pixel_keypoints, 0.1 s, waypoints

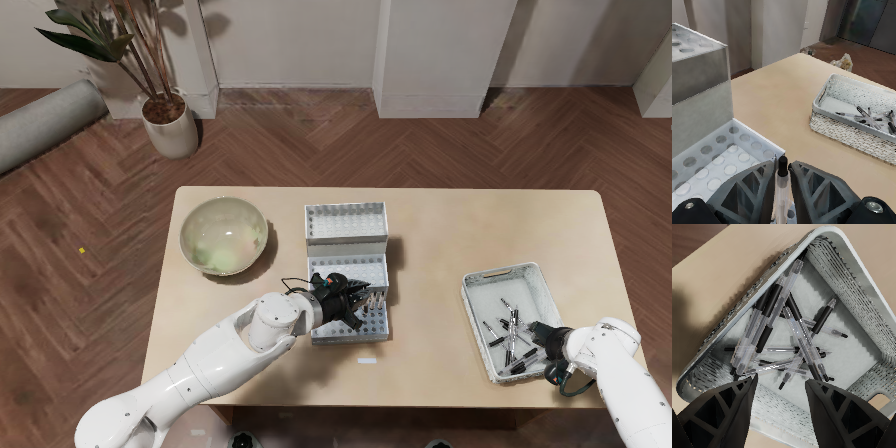R 453 265 1204, -6 19 98, -81 -59 6, 35. L 61 141 1180, 72 -18 67, 61 62 -49, 9. Camera 1300, 0 -50 -87

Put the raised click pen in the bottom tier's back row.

R729677504720696500691660506 L486625501530604504524595500
